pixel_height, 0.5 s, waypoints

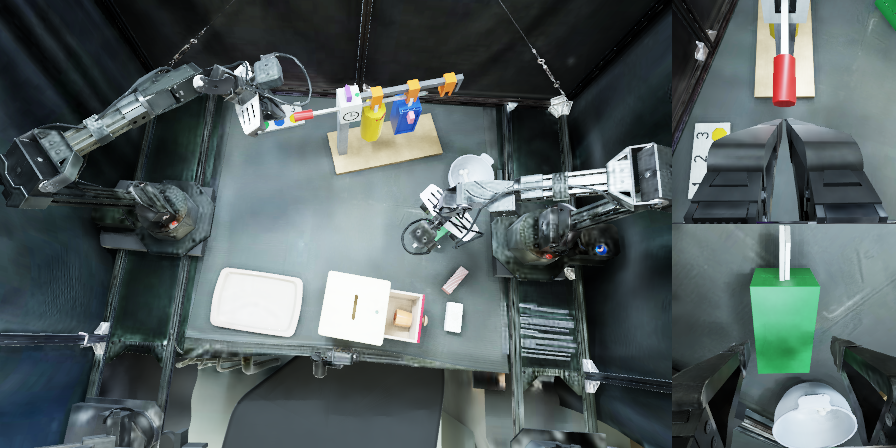R 265 976 282, 0 100 3, -66 -2 75, 64. L -121 797 481, 63 77 14, 21 0 -98, 0. Camera 1054, 0 96 27, 100 0 0

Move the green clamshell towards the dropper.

R440224068498503499501 L281114257501498500500
